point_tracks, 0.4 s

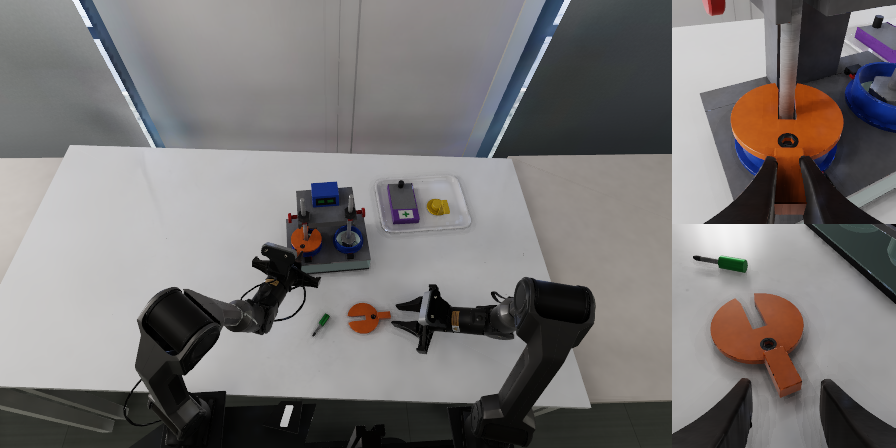R 155 221 963, -83 6 55, 29 -80 52, 39. L -94 77 984, 30 -50 81, 94 29 -18, 16. Camera 960, 1 -55 -84
0: (449.5, 319.2, 0.897)
1: (397.8, 326.8, 0.948)
2: (402.9, 304.4, 0.978)
10: (277.2, 285.6, 0.886)
11: (304.6, 257.3, 0.980)
12: (291.1, 252.9, 0.987)

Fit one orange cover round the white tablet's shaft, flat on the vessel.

0: (449.6, 319.2, 0.897)
1: (397.8, 326.7, 0.948)
2: (402.9, 304.4, 0.978)
10: (278.5, 287.3, 0.894)
11: (305.1, 257.5, 0.986)
12: (293.0, 253.6, 0.991)
